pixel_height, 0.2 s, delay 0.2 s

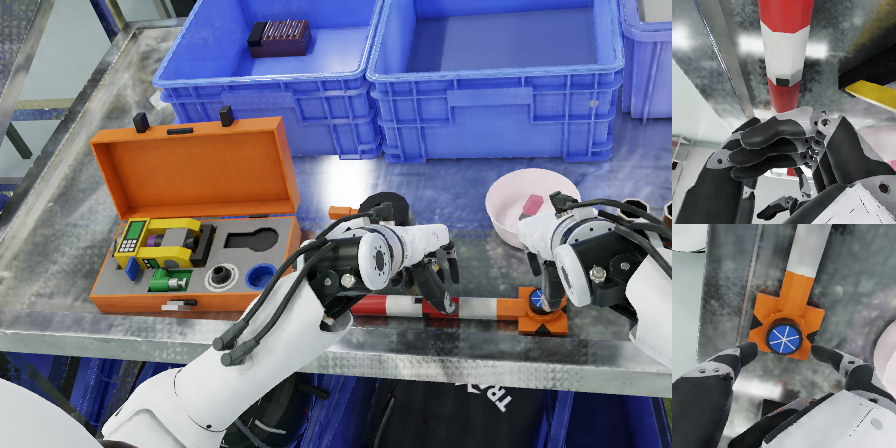R 107 662 480, 0 100 0, -8 0 100, 38, tips 14 96 191, 13 162 201, -3 112 149, -21 118 147, -39 122 154. L 8 682 501, 66 72 -20, 17 12 98, 38, tips 74 104 182, 67 167 187, 66 116 142, 83 113 134, 100 129 128. Camera 721, -14 72 67, 98 19 0

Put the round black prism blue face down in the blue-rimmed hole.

R542299036500500500506t500501500i500500500 L461305018500500500496t500499500i500501500
